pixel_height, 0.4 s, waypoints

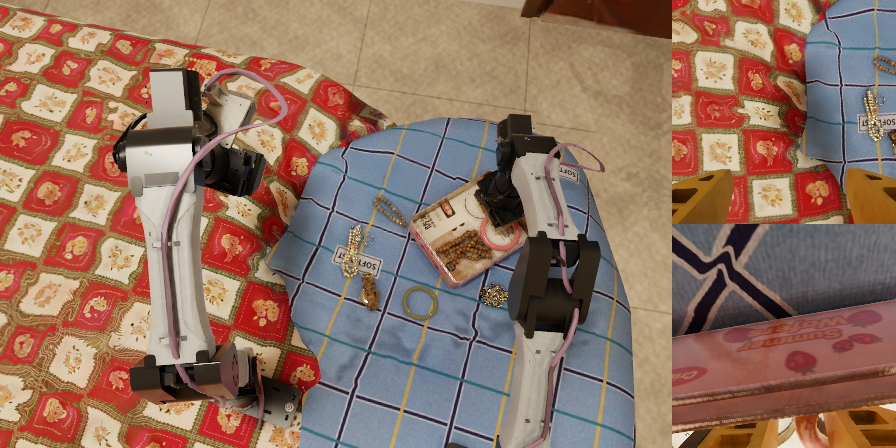R 305 1048 461, 0 100 -1, 43 -1 -90, 23. L -153 747 411, 17 88 45, 94 -1 -34, 58. Camera 1070, 0 92 39, 100 0 0

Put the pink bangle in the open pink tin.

R494213063499497500499 L231163322500500500499
